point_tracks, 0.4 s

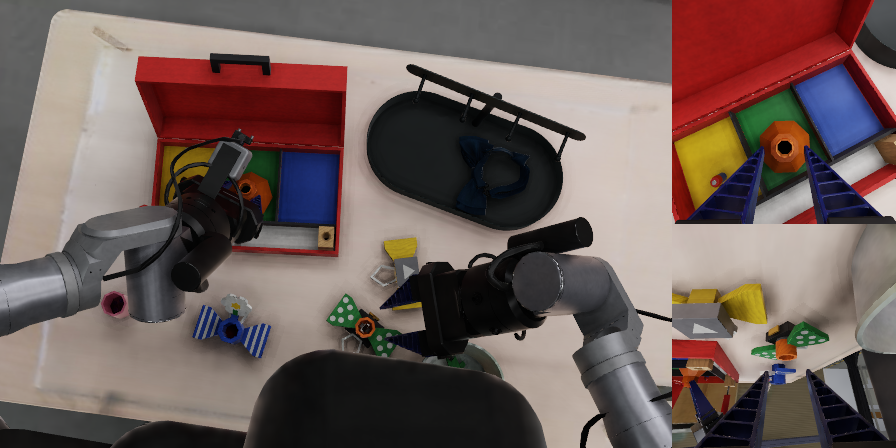R 74 135 1147, -62 23 75, 14 97 -18, 41. L -133 -47 1199, 28 -35 89, 88 46 -9, 44. Camera 1222, 0 -18 -98
0: (453.4, 309.1, 1.057)
1: (386.6, 300.3, 1.153)
2: (393.6, 344.7, 1.142)
10: (208.3, 220.9, 1.092)
11: (262.4, 201.6, 1.196)
12: (223.7, 181.3, 1.202)

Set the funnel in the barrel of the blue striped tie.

0: (453.5, 309.2, 1.057)
1: (386.6, 300.1, 1.153)
2: (393.7, 345.2, 1.142)
10: (210.7, 219.4, 1.099)
11: (264.3, 200.9, 1.204)
12: (225.8, 180.5, 1.209)
